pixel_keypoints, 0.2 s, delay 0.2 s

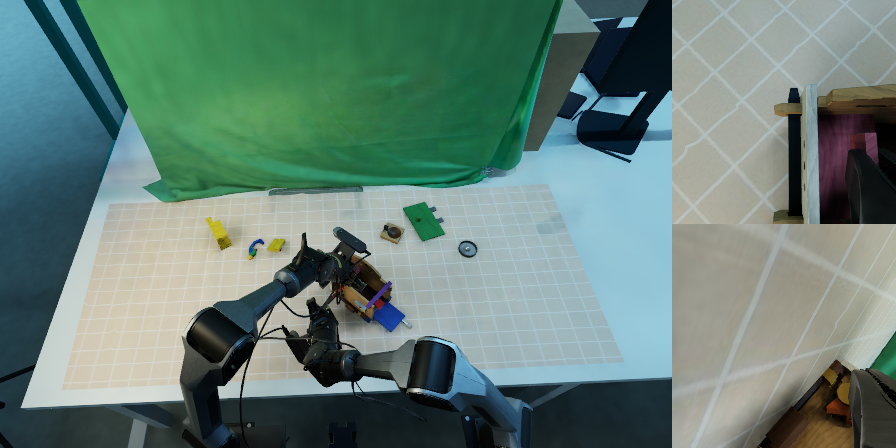R -29 216 1045, -1 -31 95, -46 -84 -28, 0. L 33 119 1044, 36 16 92, 75 54 -39, 6. Camera 1027, -2 -56 -83

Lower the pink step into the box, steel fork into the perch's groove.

R488668500491632500487623500 L496566505516574506510568503
